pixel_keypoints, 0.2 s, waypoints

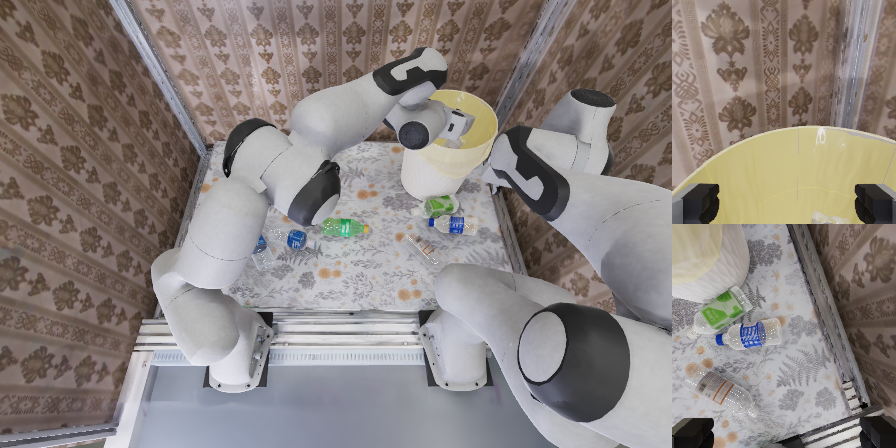R 452 -73 768, 4 51 86, 94 27 -20, 78. L 313 -344 903, 48 -50 72, 86 43 -27, 76. Camera 952, -3 -49 -87

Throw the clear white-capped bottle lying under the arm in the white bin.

R704408500658449500699464500 L595342497622335496589318499
